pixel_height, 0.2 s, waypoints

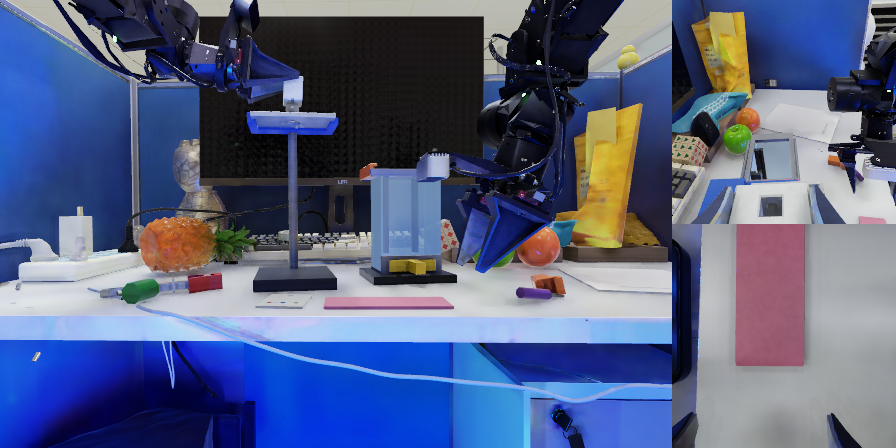R 152 48 431, -44 90 1, 3 0 100, 64. L -64 -200 569, 98 12 13, 13 1 -99, 38. Camera 99, 0 2 100, 100 1 0

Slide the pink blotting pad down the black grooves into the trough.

R462275033500500500501 L291079299500500500489
